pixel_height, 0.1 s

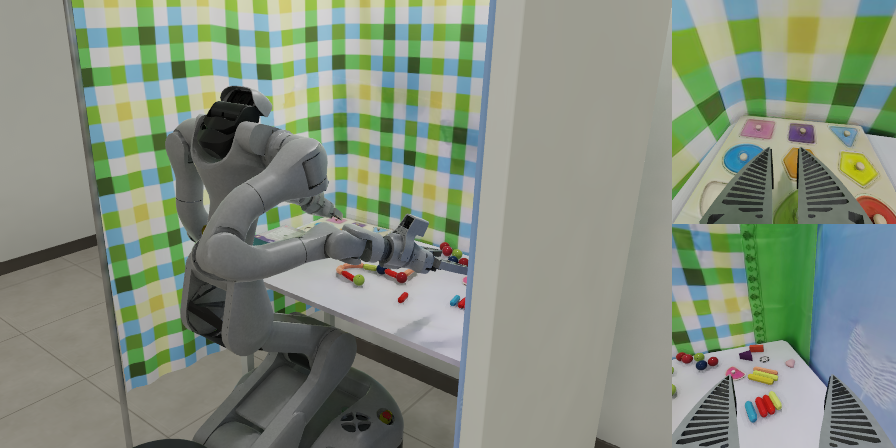R 310 649 1487, 81 35 47, 50 2 -87, 119. L -2 753 2145, 41 54 73, 87 0 -49, 33. Camera 825, 0 34 94, 100 0 0

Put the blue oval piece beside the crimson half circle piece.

R454262176500500500500 L325216062499490501501
